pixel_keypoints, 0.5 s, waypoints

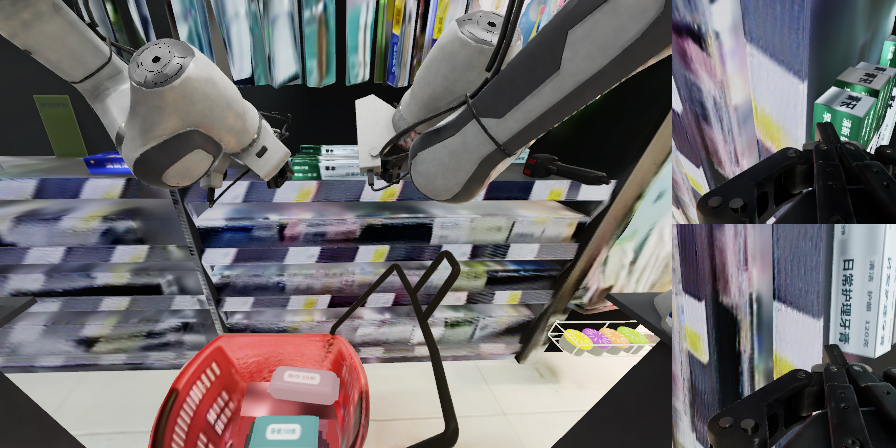R 106 -128 581, -17 24 95, -2 -97 24, 0. L -118 -129 584, 20 13 97, 0 -99 13, 1. Camera 198, 1 -88 -47

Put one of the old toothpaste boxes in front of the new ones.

R544385620530428598530414600 L448389609464415588465423590
